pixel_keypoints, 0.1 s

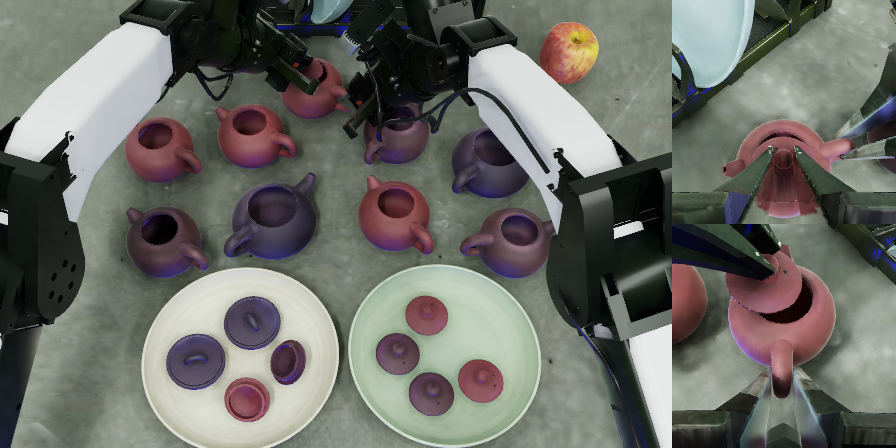R 17 -155 891, -57 6 82, 57 -69 44, 12. L -42 -197 866, 53 -8 84, 69 62 -38, 12. Camera 724, 1 -52 -85

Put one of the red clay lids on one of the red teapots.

R578278500510319503518304497 L405236507475262509464248503
